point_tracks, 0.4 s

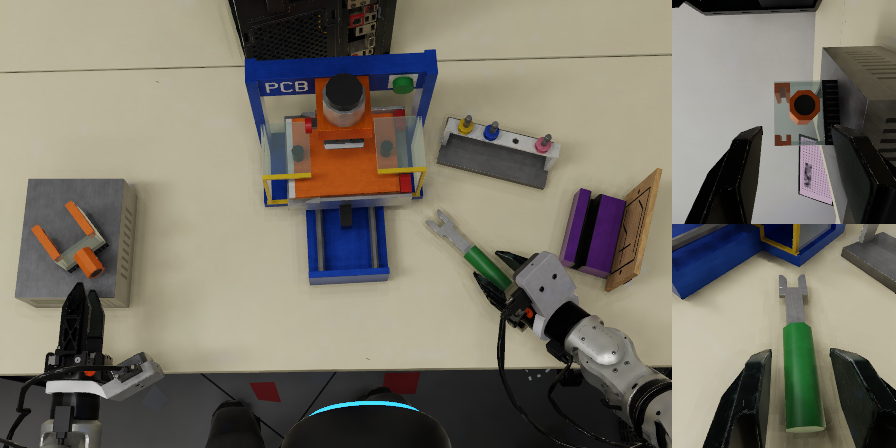R 188 53 934, -61 -52 60, 73 -66 17, 34. L -273 80 846, 0 -96 27, 0 27 96, 41. Camera 938, 0 -28 -96
0: (570.8, 327.5, 0.862)
1: (476.4, 283.1, 0.930)
2: (507.7, 253.0, 0.939)
10: (75.2, 409.7, 0.813)
11: (94.1, 301.7, 0.875)
12: (76.7, 291.6, 0.816)

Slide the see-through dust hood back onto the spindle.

0: (577.9, 330.9, 0.851)
1: (482.2, 287.9, 0.922)
2: (514.7, 257.2, 0.932)
10: (74.7, 411.0, 0.813)
11: (93.8, 303.3, 0.876)
12: (76.3, 292.8, 0.817)
